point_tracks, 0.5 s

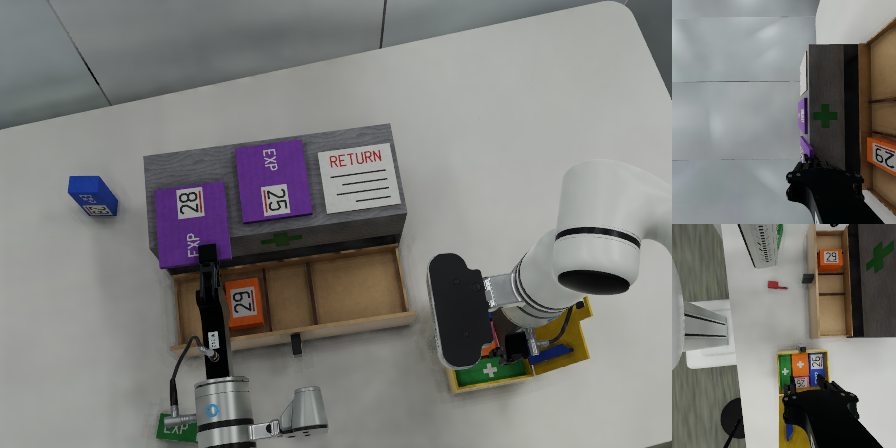R 178 117 821, -2 34 94, -16 -93 33, 46. L -139 35 805, -15 -93 33, 0 33 94, 7. Camera 900, 0 -33 -94
0: (523.0, 303.2, 0.708)
1: (501.8, 357.6, 0.810)
2: (488.3, 300.2, 0.832)
10: (219.5, 365.1, 0.766)
11: (211.0, 259.5, 0.818)
12: (207.1, 252.4, 0.792)

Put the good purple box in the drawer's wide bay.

0: (522.9, 303.4, 0.708)
1: (501.6, 357.5, 0.811)
2: (488.2, 300.5, 0.832)
10: (214.6, 369.0, 0.733)
11: (212.4, 259.4, 0.788)
12: (209.7, 252.7, 0.768)
